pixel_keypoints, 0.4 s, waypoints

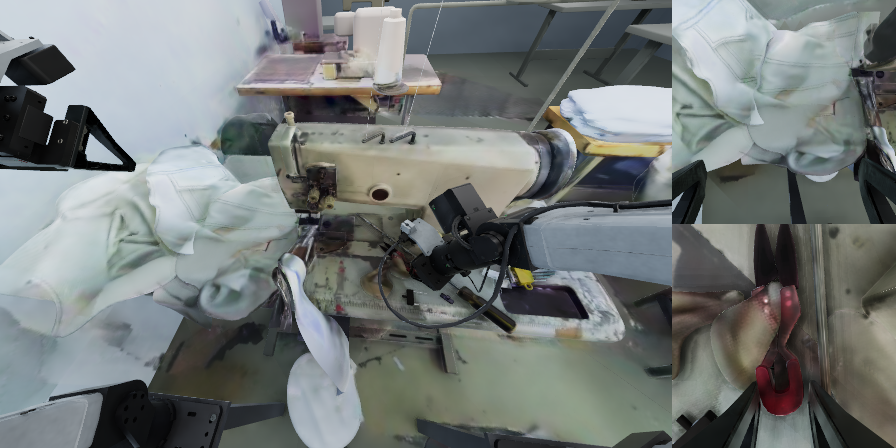R 188 105 494, -19 38 91, 78 -50 37, 33. L -322 -81 282, 9 16 98, 99 4 -10, 98. Camera 476, -5 -63 -78

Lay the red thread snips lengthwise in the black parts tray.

R616550500572580500589557504 L102302500
